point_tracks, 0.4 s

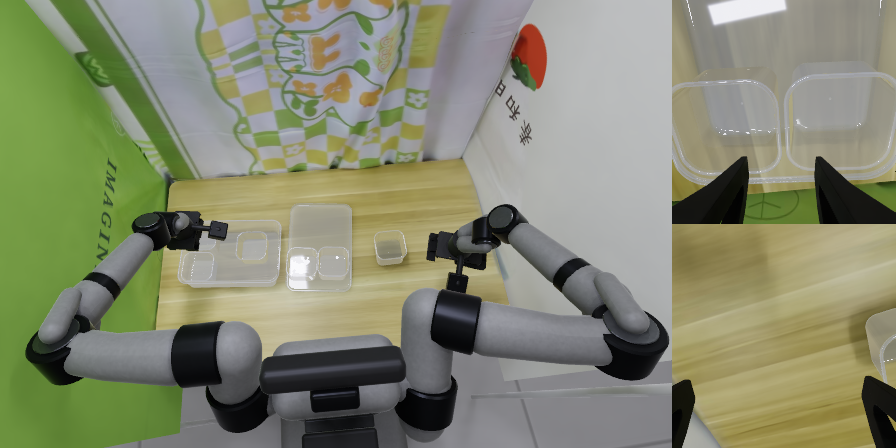R 288 90 1008, 1 41 91, -98 -18 9, 89. L -377 50 1076, 2 40 92, -5 91 -40, 36. Camera 1126, -2 -41 -91
0: (463.6, 242.5, 0.899)
1: (472.2, 263.9, 1.003)
2: (428.6, 255.9, 1.014)
10: (178.9, 224.7, 0.966)
11: (193.9, 252.3, 1.065)
12: (197.7, 233.0, 1.087)

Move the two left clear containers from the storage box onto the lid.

0: (463.5, 242.5, 0.899)
1: (472.2, 263.8, 1.003)
2: (428.5, 255.8, 1.014)
10: (174.7, 223.9, 0.964)
11: (189.9, 251.8, 1.063)
12: (193.8, 232.2, 1.085)
